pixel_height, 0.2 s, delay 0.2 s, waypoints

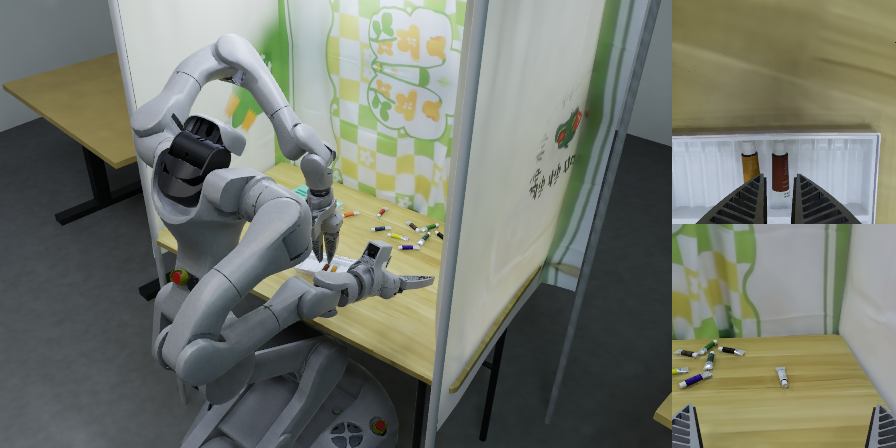R 182 1068 1362, 61 37 70, 76 0 -65, 119. L -30 1189 1568, 5 99 10, -93 1 36, 19. Camera 1235, 0 56 83, 100 0 0

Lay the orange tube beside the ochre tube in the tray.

R409270167500500500499 L336237056503527501508
